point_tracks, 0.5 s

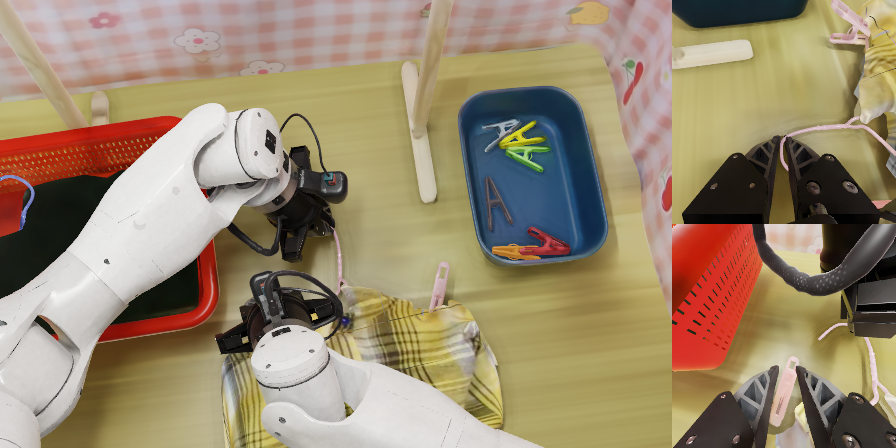R -86 97 1073, -22 -30 93, 94 -31 12, 23. L -13 3 1115, 42 35 84, -6 93 -36, 5. Camera 1057, 0 -36 -93
0: (283.0, 340.7, 0.961)
1: (252.0, 305.7, 1.070)
2: (284.3, 294.8, 1.075)
10: (283.1, 191.6, 1.014)
11: (325.2, 235.5, 1.110)
12: (326.4, 217.6, 1.119)

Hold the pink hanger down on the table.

0: (322.7, 355.2, 0.885)
1: (292.7, 309.0, 0.993)
2: (308.8, 303.4, 0.995)
10: (283.4, 192.1, 1.014)
11: (325.8, 234.3, 1.111)
12: (326.8, 220.2, 1.118)
